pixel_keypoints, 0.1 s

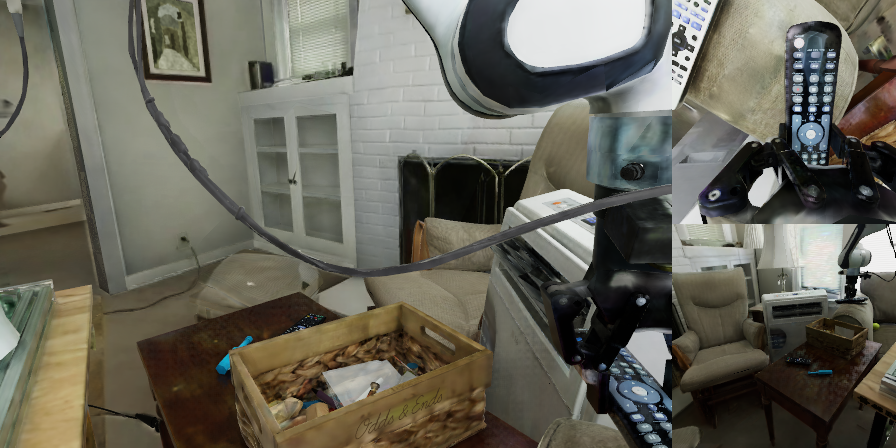R 233 135 321, 8 97 24, -98 3 18, 51. Camera 425, -6 -97 -24

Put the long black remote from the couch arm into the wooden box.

R783495495788720507745718485
